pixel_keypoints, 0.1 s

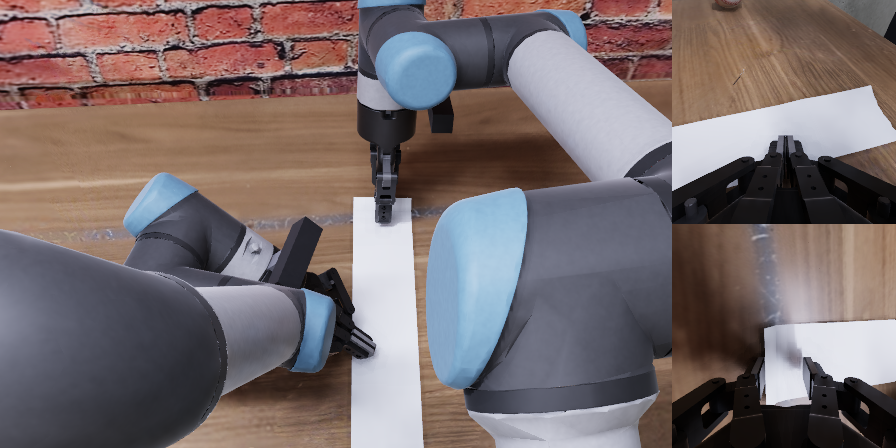R 64 -29 1030, 0 82 57, -2 57 -82, 34. L 27 141 892, 76 56 33, -28 74 -61, 1. Camera 799, 0 -64 -77

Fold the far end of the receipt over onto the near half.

R550348497546460484546472511 L443597500521688501525670498
